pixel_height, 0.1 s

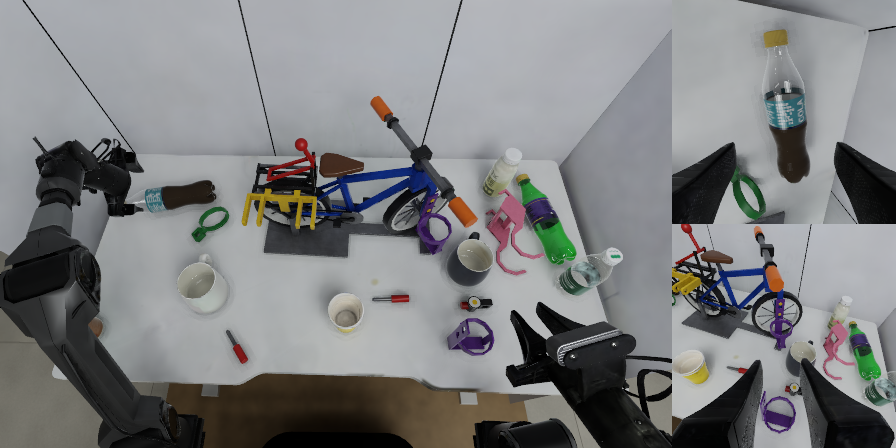R 264 532 149, -21 42 88, 96 -9 27, 31. L -461 710 492, 3 93 37, -4 -37 93, 84. Camera 850, -1 87 49, 100 1 0

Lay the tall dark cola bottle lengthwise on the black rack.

R541331305495511504501 L139191115499491493501
